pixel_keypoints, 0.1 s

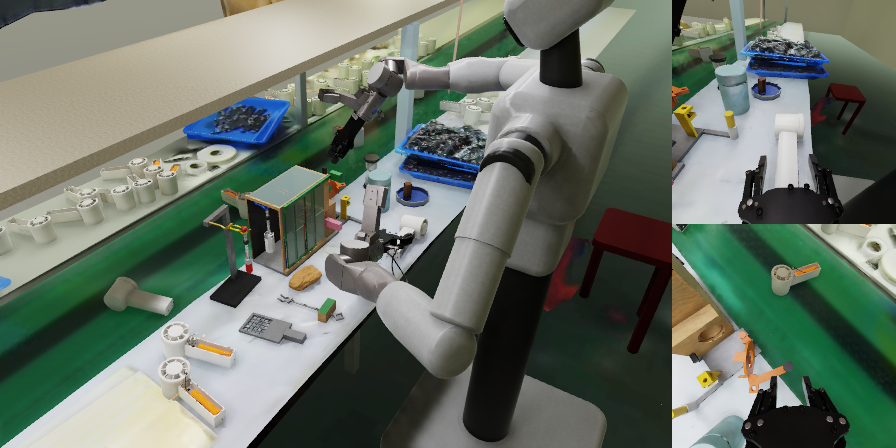R -8 -196 1548, -55 77 33, -28 -53 80, 35. L 147 27 1328, 46 -20 86, 89 15 -44, 59. Camera 825, -1 -83 -56

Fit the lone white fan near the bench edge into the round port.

R520347500500406498495392502 L540529502577522499545511503
